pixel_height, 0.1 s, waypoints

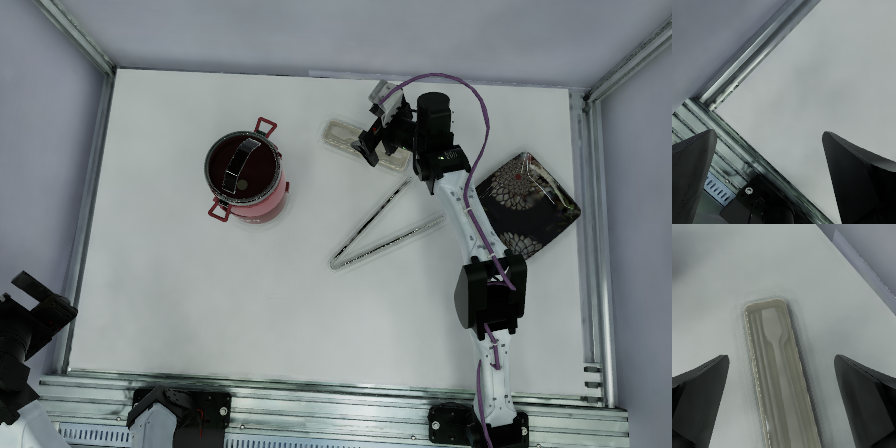R 66 918 408, -76 42 51, 56 2 83, 89. L -488 757 4, -42 77 48, 75 -1 67, 89. Camera 1009, 0 98 21, 100 0 0

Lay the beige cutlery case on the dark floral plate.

R366128093501500500501 L037318257500499500501
